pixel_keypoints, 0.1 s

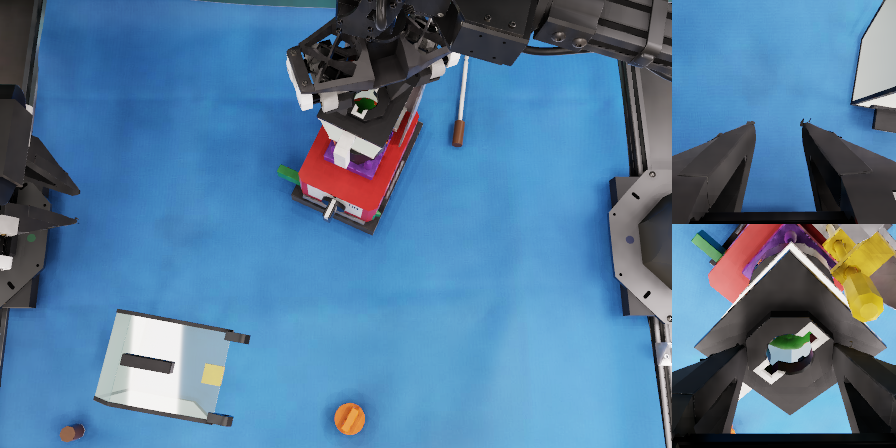R 31 -129 599, -3 22 97, 95 -31 10, 46. L -264 -19 580, 49 20 85, 1 97 -23, 24. Camera 790, 1 -22 -97

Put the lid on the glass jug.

R543216500521314504540306496 L121421500231508499235436500
